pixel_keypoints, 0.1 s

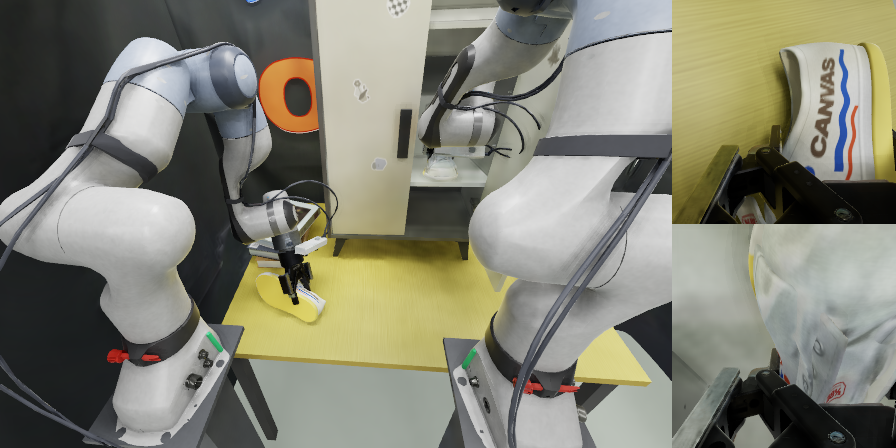R 349 -220 1031, 4 37 93, -99 -8 8, 69. L -107 237 981, 25 97 8, -42 18 -89, 73. Camera 815, -5 -80 -60

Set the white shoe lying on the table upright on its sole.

R615367494611402496596401493 L457555496462613515471603478
